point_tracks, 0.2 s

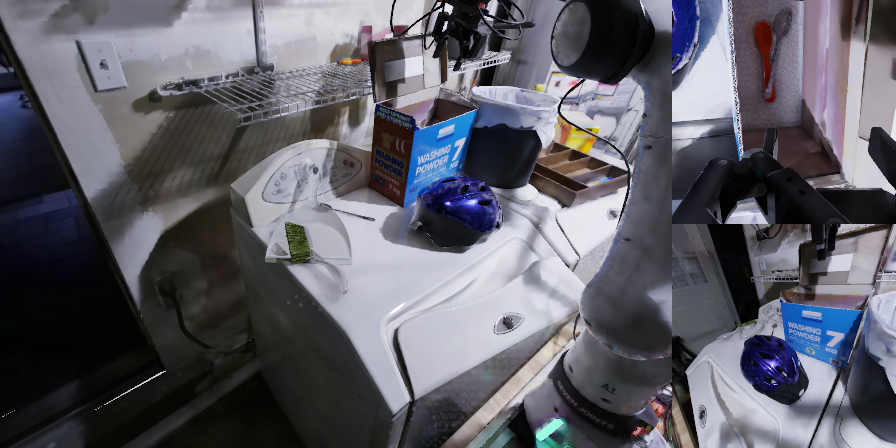R 294 -431 919, -18 65 74, -59 -68 45, 71. Camera 561, 2 -81 -58
0: (467.0, 13.0, 0.830)
1: (458.8, 70.6, 0.899)
2: (434.1, 54.8, 0.939)

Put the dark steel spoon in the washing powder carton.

0: (467.3, 14.3, 0.826)
1: (458.3, 72.0, 0.895)
2: (433.6, 55.9, 0.934)
